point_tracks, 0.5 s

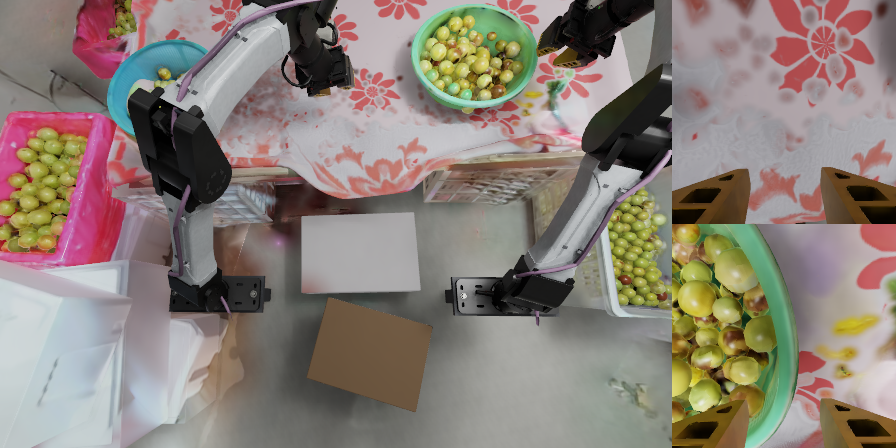R 440 -345 641, -19 3 98, 92 37 16, 36. L 1 -289 663, 36 5 93, 93 -11 -36, 36. Camera 1077, -6 -23 -97
0: (613.0, 15.2, 0.523)
1: (540.1, 48.9, 0.636)
2: (562.1, 61.4, 0.646)
10: (311.8, 56.3, 0.551)
11: (349.0, 83.8, 0.653)
12: (324.3, 90.8, 0.673)

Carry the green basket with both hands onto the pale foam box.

0: (612.2, 15.6, 0.525)
1: (539.5, 49.1, 0.638)
2: (561.2, 61.6, 0.647)
10: (320.8, 55.9, 0.560)
11: (357.1, 84.4, 0.660)
12: (332.9, 91.8, 0.681)
